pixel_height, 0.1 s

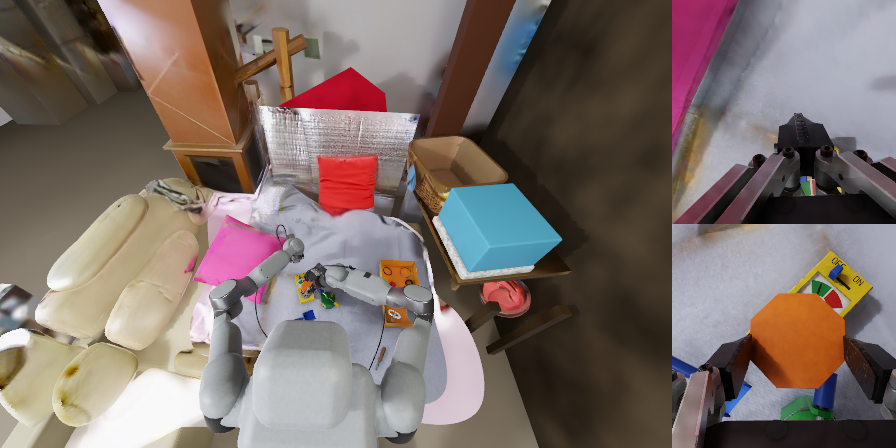R -120 1217 602, -44 87 24, 47 0 88, 70. L -204 1227 764, -10 94 32, 96 0 28, 0. Camera 1330, 1 76 65, 100 -2 0

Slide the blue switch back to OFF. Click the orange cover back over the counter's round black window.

R306289083500500500460 L296261105500499500500
